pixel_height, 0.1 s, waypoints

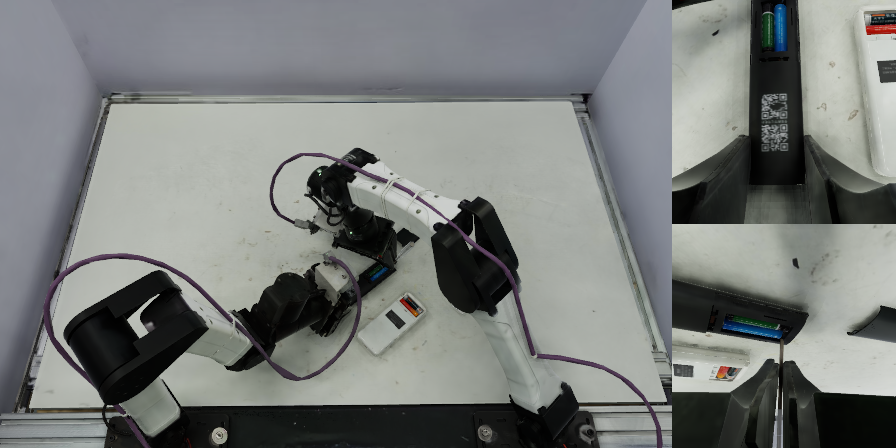R 96 905 463, 22 97 -4, 44 -6 90, 2. L 5 928 391, 69 45 56, 63 0 -78, 40. Camera 947, 0 86 51, 100 0 0

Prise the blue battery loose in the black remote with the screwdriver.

R387259044501500501498 L332311000493499509480
